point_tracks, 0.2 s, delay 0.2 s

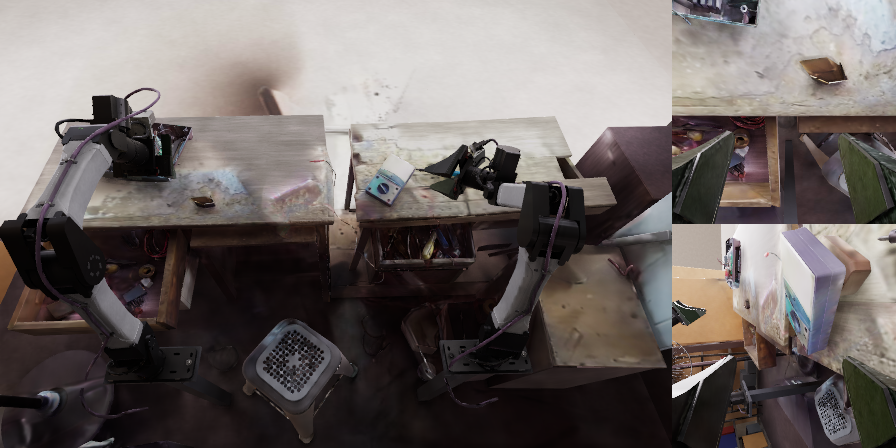R 279 -135 1033, -77 -35 53, 37 44 82, 87. L -466 -129 923, -3 -2 100, 100 -3 3, 86. Camera 908, 1 -53 -85
0: (473.0, 189.6, 0.970)
1: (429.7, 166.6, 0.990)
2: (435.0, 186.8, 1.077)
10: (130.3, 167.8, 0.804)
11: (176.3, 173.6, 0.925)
12: (134.7, 174.5, 0.922)

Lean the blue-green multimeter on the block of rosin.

done
